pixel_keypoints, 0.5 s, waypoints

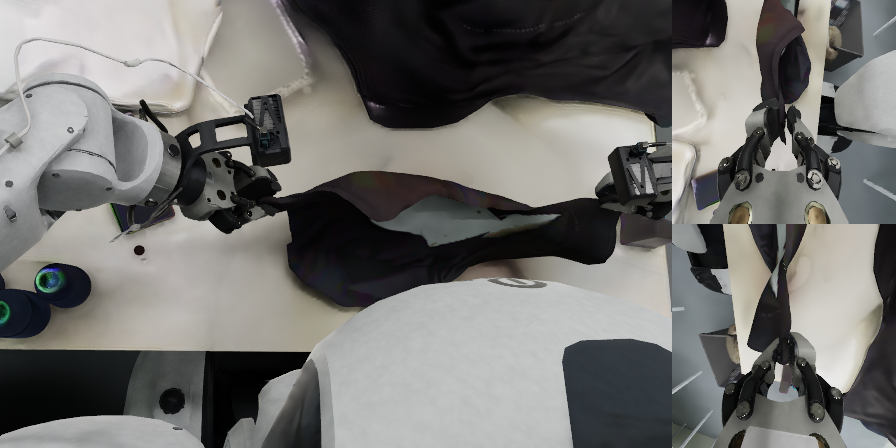R 379 -33 814, -57 31 76, -10 -95 30, 10. L -85 -24 689, 61 18 77, 21 90 -38, 10. Camera 858, 26 -17 -95

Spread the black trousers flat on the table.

R811372582736433574733416571 L349400587422434589418415581
